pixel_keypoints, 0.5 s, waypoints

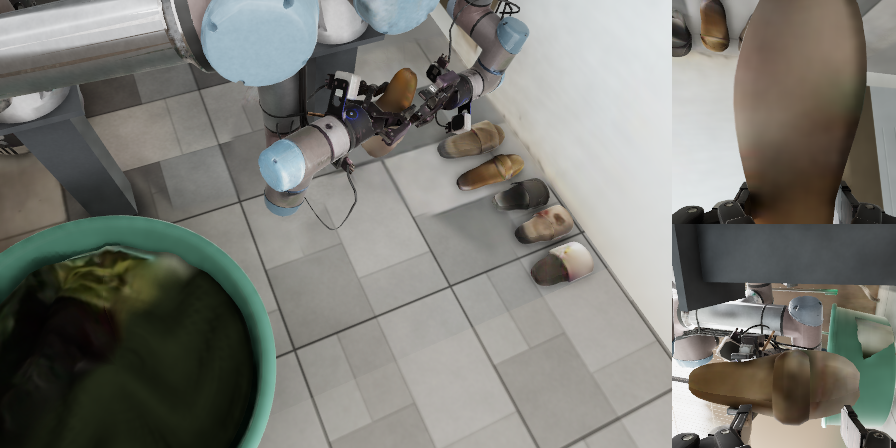R 178 -257 981, -73 43 -54, -29 52 80, 73. L 122 -248 865, 71 -52 47, -67 -70 24, 67. Camera 1003, 7 -44 -90

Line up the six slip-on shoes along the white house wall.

R593312471569318470553359469 L519351503552302498569325509
